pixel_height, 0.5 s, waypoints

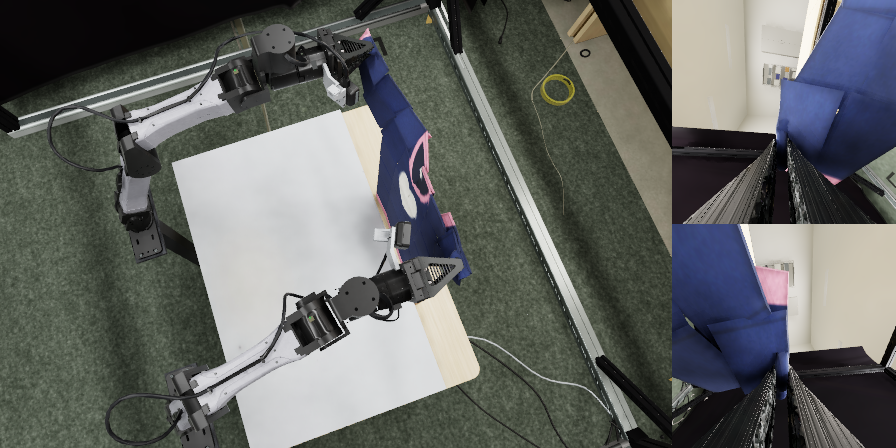R 197 760 119, 94 -2 33, 2 -99 -11, 12. L 61 784 538, 94 6 33, -1 99 -14, 12. Camera 1218, 0 97 24, 100 0 0

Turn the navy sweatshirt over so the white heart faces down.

R461266495507501487488 L364036483503499485488
